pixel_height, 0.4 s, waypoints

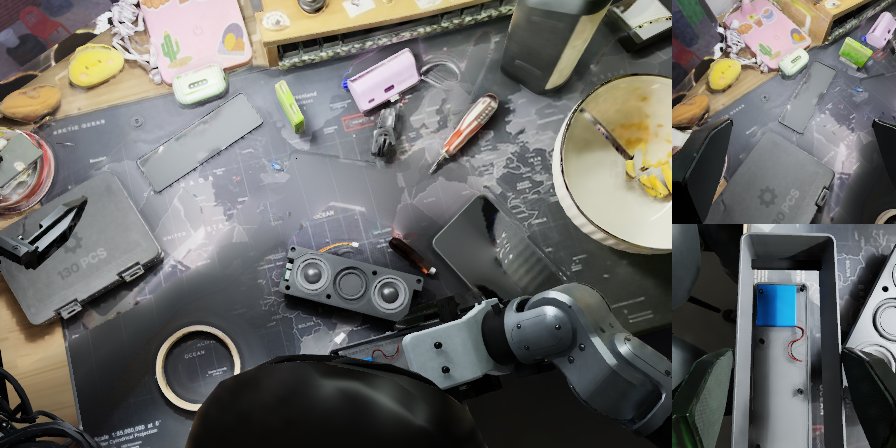R 76 656 -9, -62 76 -17, -26 1 97, 59. L -254 536 135, 40 57 72, 89 -7 -44, 82. Camera 727, 0 98 19, 100 0 0

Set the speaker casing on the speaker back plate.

R416359069499501499487 L034186191
